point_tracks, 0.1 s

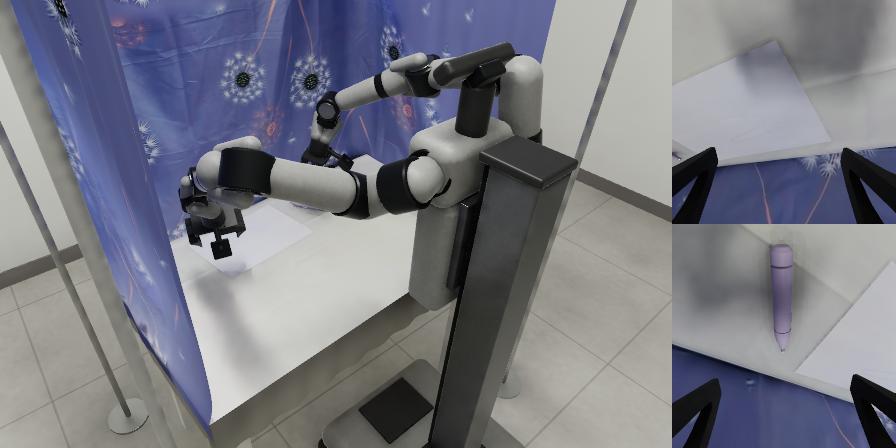R -76 -143 1477, -25 72 64, -28 58 -76, 90. L -296 36 1240, -6 54 84, -94 25 -22, 89. Camera 894, 0 -80 -60
0: (319.8, 143.5, 1.399)
1: (316.3, 167.5, 1.518)
2: (304.7, 185.9, 1.435)
10: (211.6, 211.7, 1.139)
11: (197.5, 243.7, 1.228)
12: (240.3, 232.7, 1.252)

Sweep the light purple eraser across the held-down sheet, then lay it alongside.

done
